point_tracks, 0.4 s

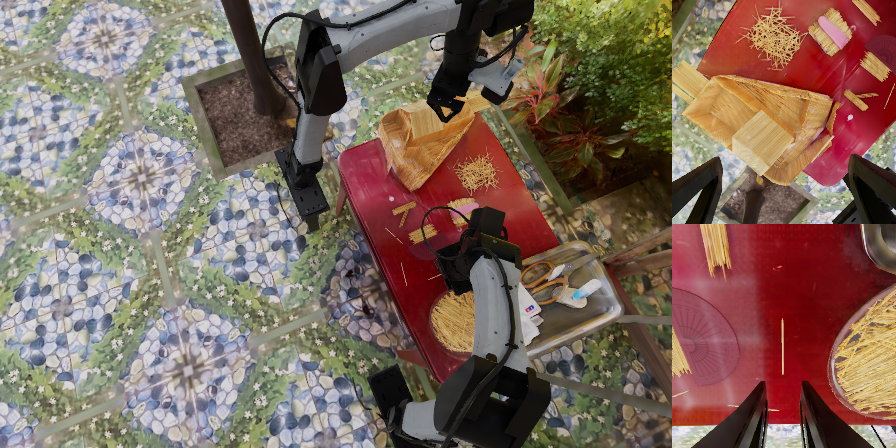R 259 115 814, -2 26 97, 38 90 -24, 25. L 243 -255 710, 22 36 91, -46 86 -23, 88. Camera 876, 0 -25 -97
0: (465.4, 265.3, 0.698)
1: (441.8, 263.9, 0.819)
2: (450.5, 281.6, 0.809)
10: (460.6, 52.7, 0.601)
11: (443.9, 120.6, 0.698)
12: (464.1, 79.7, 0.723)

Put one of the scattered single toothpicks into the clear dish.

0: (463.2, 265.6, 0.711)
1: (440.7, 264.2, 0.832)
2: (448.9, 281.3, 0.822)
10: (460.4, 52.6, 0.601)
11: (443.8, 120.7, 0.698)
12: (463.9, 79.5, 0.723)
